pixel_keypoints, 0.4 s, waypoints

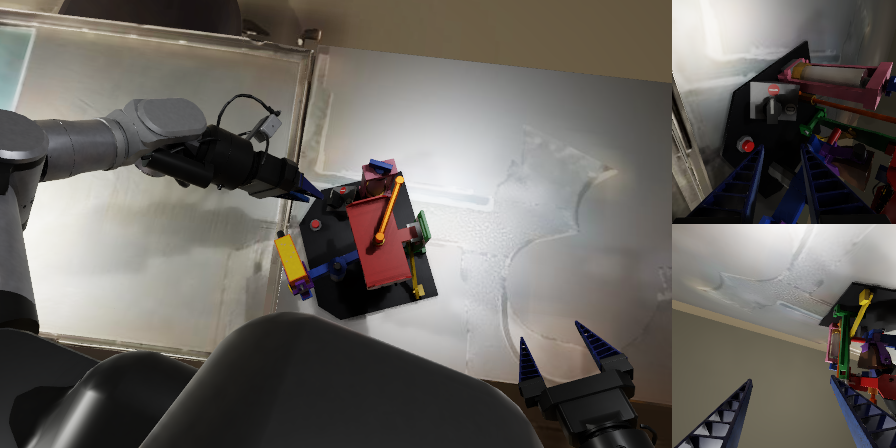R 317 165 740, -9 -62 78, -93 33 16, 79. L -44 -50 922, 74 24 63, 66 -10 -74, 39. Camera 973, 0 -25 -97

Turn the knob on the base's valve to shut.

R753778500746653500683681499 L427409516487449519468454512
